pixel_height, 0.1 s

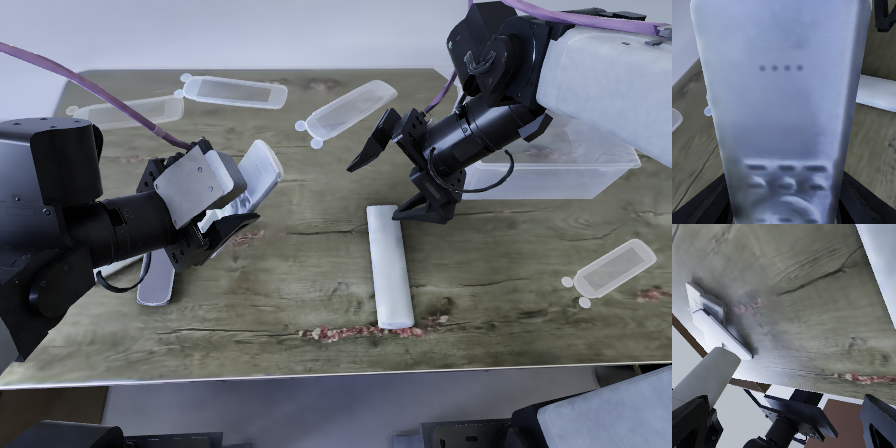R 65 405 266, -63 78 -2, 69 54 -48, 80. L -103 389 238, 66 50 56, 51 24 -82, 50. Camera 557, 3 88 47, 100 -3 0

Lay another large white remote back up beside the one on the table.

R369177185479506523501 L269178210531516483486
